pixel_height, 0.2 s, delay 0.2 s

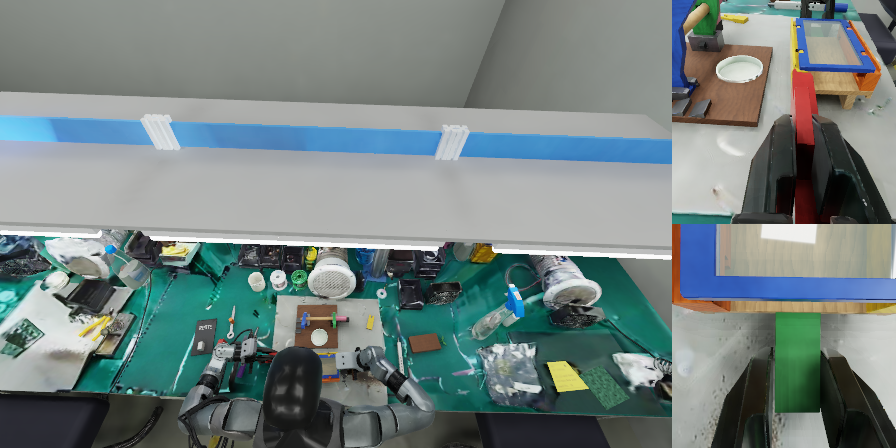R 57 1076 230, -50 87 -3, -6 0 100, 20. L -193 1015 258, 97 25 4, 5 -2 -100, 8. Camera 1090, 2 76 64, 100 -2 0

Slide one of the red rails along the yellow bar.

R345368014500500500480 L276354080501499500492
